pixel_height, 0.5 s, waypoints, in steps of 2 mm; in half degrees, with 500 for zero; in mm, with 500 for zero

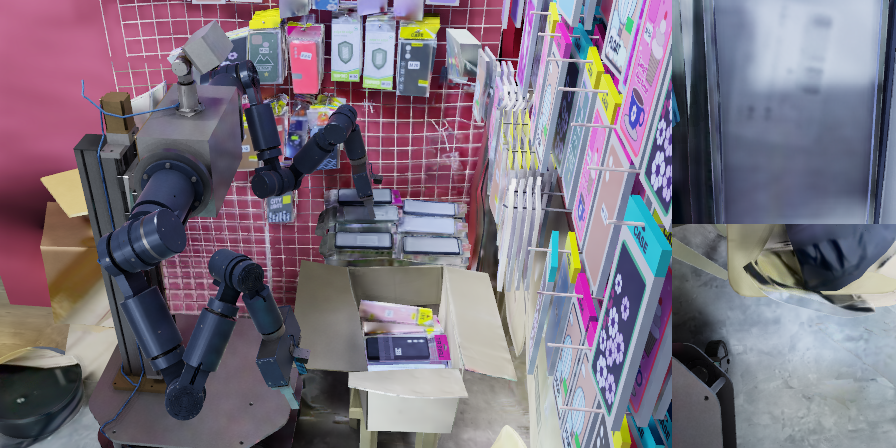R -81 1159 1078, 29 96 -3, -13 1 -99, 92. L 105 1163 1797, 26 97 0, 1 0 -100, 92. Camera 2016, 0 56 83, 100 0 0

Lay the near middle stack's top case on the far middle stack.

L371211417500500500499
